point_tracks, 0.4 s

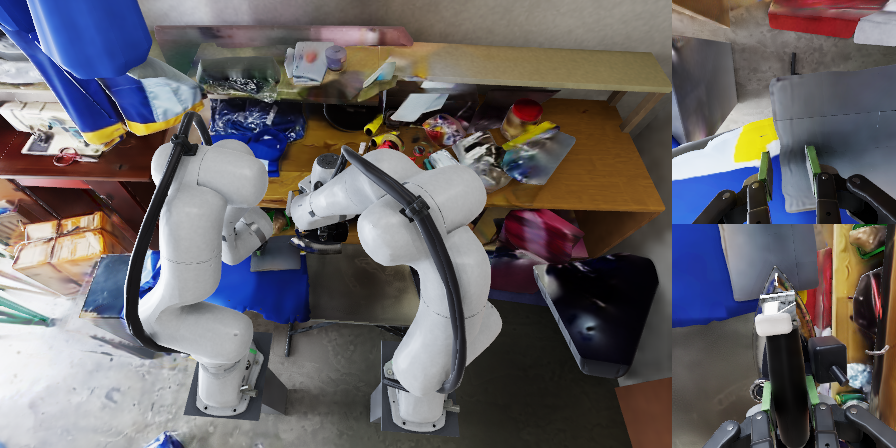R -49 13 1222, -9 52 85, -4 -85 52, 32. L -311 105 1343, 0 52 86, 100 -7 4, 35. Camera 1113, 0 -52 -86
0: (323.9, 208.2, 1.120)
1: (321.8, 234.4, 1.209)
2: (321.6, 221.4, 1.236)
10: (246.2, 236.4, 1.240)
11: (260.6, 251.5, 1.344)
12: (245.8, 252.6, 1.342)

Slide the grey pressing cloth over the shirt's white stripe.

0: (323.8, 208.2, 1.120)
1: (321.7, 230.3, 1.217)
2: (321.6, 225.3, 1.227)
10: (246.2, 236.4, 1.244)
11: (255.8, 251.9, 1.347)
12: (250.4, 252.3, 1.346)
